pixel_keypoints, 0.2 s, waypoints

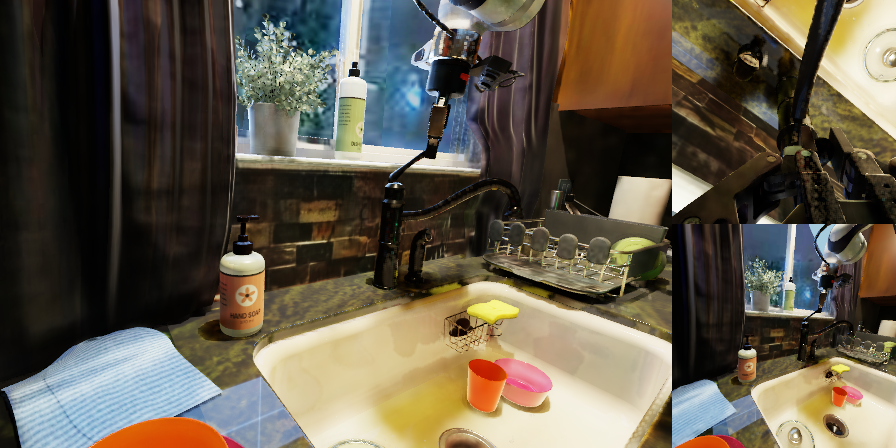R 195 -146 678, -16 96 22, -30 16 -94, 17. Camera 509, 7 -98 -20

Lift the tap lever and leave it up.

R607300500595392489593391513
